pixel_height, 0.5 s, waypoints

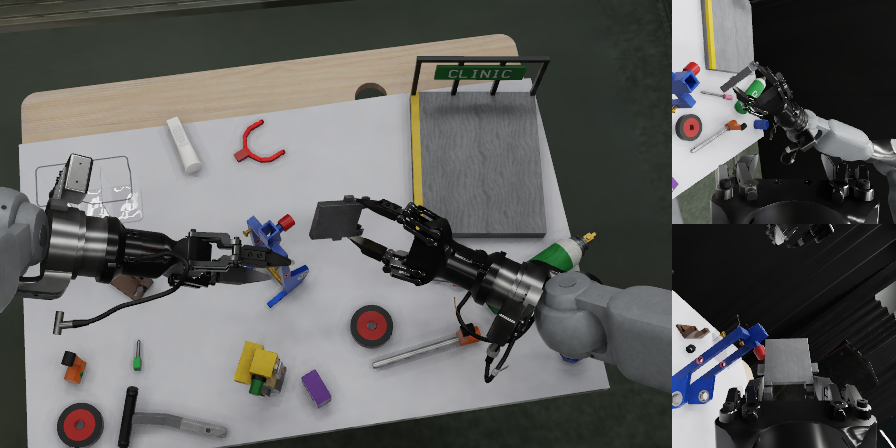R 26 1092 413, -90 2 44, 24 -82 53, 53. L -69 971 308, 91 41 1, 41 -91 -5, 70. Camera 1270, 0 94 35, 100 0 0

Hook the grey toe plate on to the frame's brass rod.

R349242234548494516459 L273270298500500500499
